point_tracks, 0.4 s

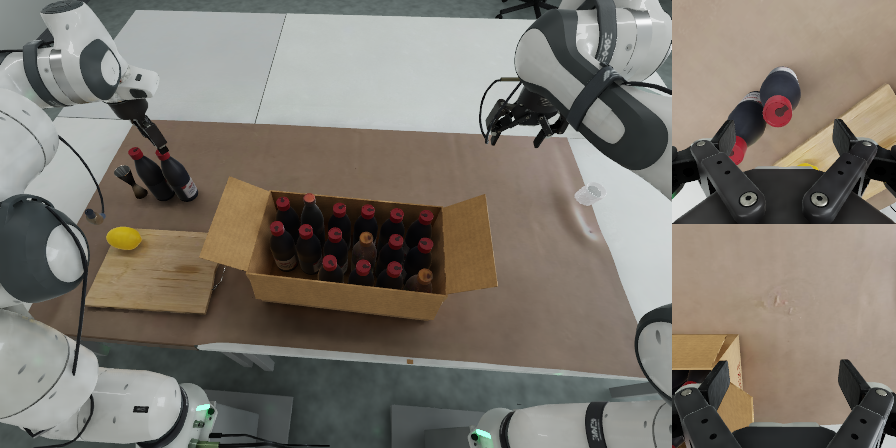R 390 -175 733, 3 52 85, 99 8 -8, 88. L -476 -212 884, 1 50 87, 71 60 -36, 88. Camera 871, -1 -52 -85
0: (540.6, 98.5, 0.631)
1: (488.2, 142.8, 0.738)
2: (539.0, 146.0, 0.729)
10: (131.5, 107.5, 0.780)
11: (166.9, 154.7, 0.864)
12: (145.9, 133.6, 0.903)

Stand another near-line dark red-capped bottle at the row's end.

10: (146.2, 107.9, 0.727)
11: (181.5, 159.0, 0.809)
12: (159.3, 136.5, 0.850)
